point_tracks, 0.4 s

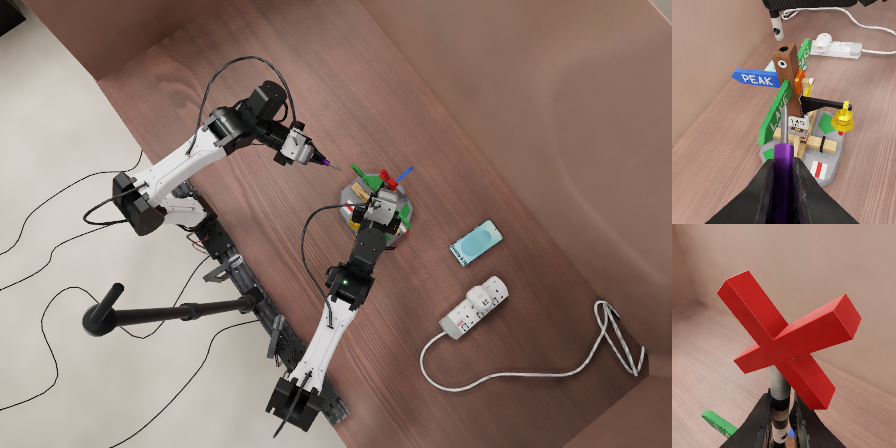R 109 -80 1099, 31 -87 39, 95 32 -5, 9. L -37 -148 1141, 83 39 41, -46 89 7, 11. Camera 1406, 0 -15 -99
0: (369.9, 235.6, 1.052)
1: (379.1, 185.8, 1.099)
2: (391.6, 189.9, 1.098)
10: (274.2, 135.1, 1.092)
11: (316.9, 165.4, 1.142)
12: (323.1, 153.2, 1.140)

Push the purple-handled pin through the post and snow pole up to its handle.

0: (369.1, 236.9, 1.062)
1: (380.1, 188.0, 1.108)
2: (388.7, 190.8, 1.107)
10: (274.2, 135.1, 1.092)
11: (318.0, 163.3, 1.142)
12: (322.0, 155.4, 1.140)
